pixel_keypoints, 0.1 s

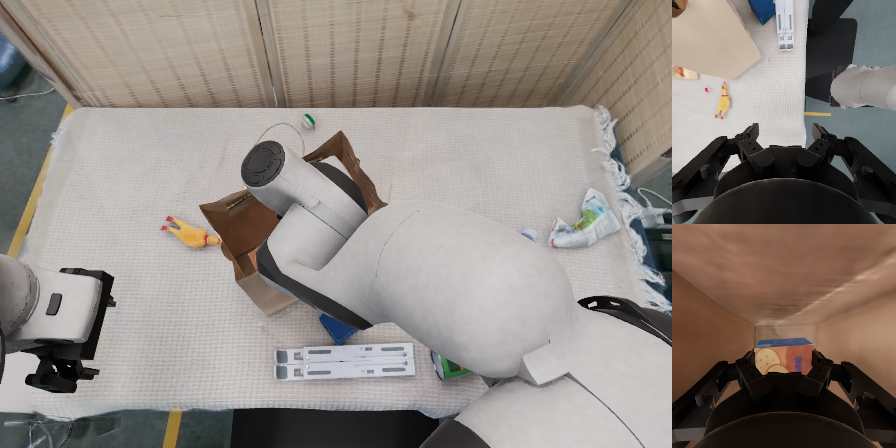R -9 0 845, 27 25 93, 51 78 -35, 78. L -327 156 567, 2 42 91, -2 91 -42, 85. Camera 871, -1 -39 -92

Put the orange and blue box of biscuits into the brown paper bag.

R477479497489485489503518507 L207640500
